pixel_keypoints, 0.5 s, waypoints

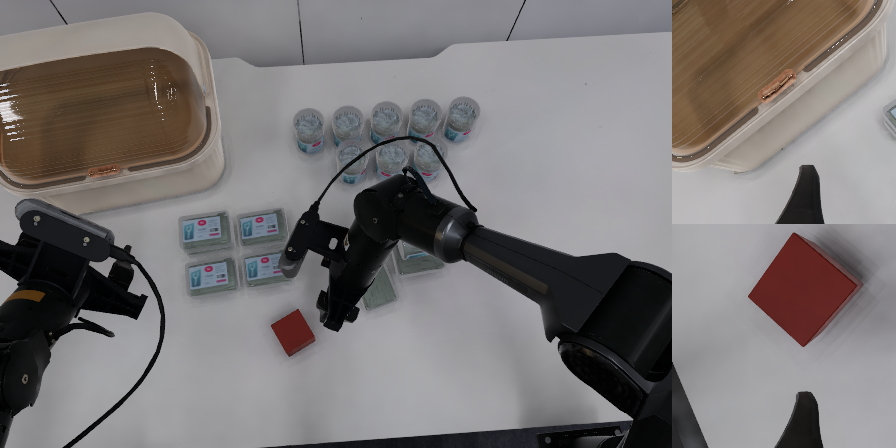R 0 105 750, -27 56 78, 30 -72 62, 64. L -283 23 616, -3 -45 89, 87 42 24, 65. Camera 845, 0 -34 -94

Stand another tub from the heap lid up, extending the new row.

R568504511509593506550564498 L213620500296553501221506499
